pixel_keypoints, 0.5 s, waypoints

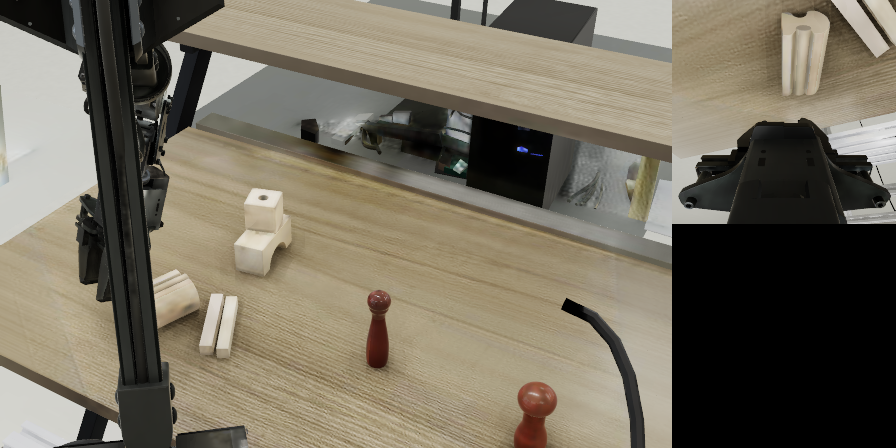R -192 45 734, -25 91 33, 65 41 -64, 21. Camera 502, 0 -83 -56

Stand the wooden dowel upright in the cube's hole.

R299396512259576515284614512
